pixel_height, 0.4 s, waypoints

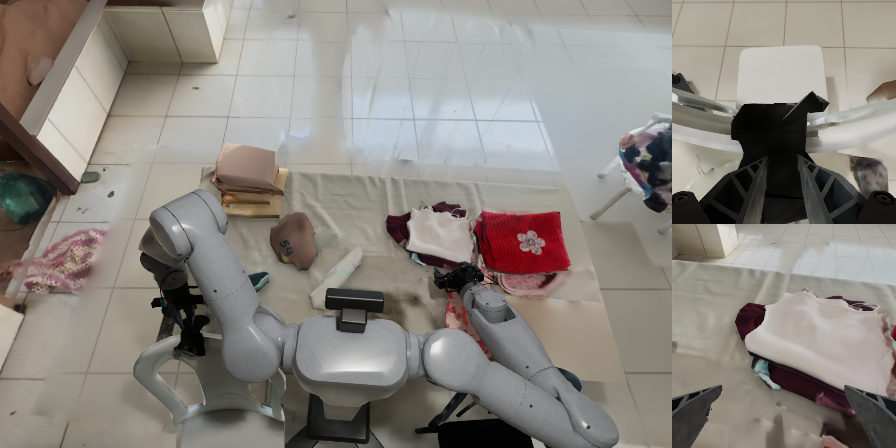R 373 1119 516, -15 59 80, 98 0 18, 82. L -410 1095 322, 8 87 -49, -100 6 -6, 20. Camera 1292, 1 86 51, 100 -1 0

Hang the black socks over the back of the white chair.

L187323196500500500480
